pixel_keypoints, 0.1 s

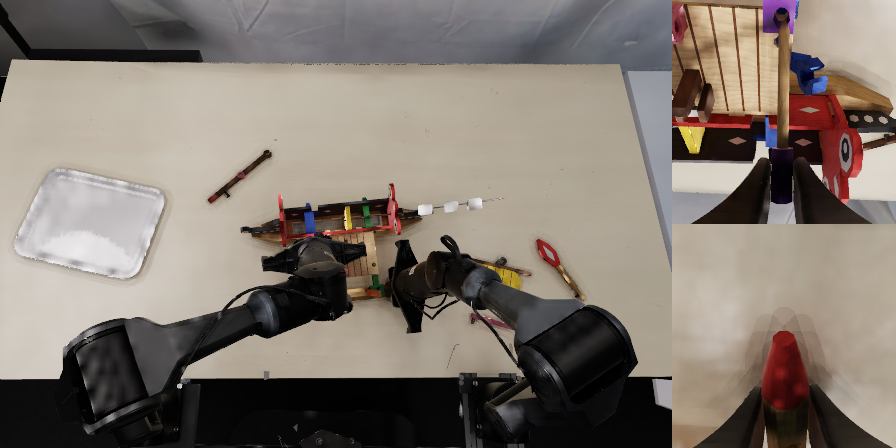R 109 127 932, -29 26 92, 10 96 -24, 22. L -43 36 838, -12 -23 97, -99 14 -9, 10. Camera 933, 2 -34 -94

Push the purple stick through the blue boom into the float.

R585584500556591497557606503 L482566501471534502482532500
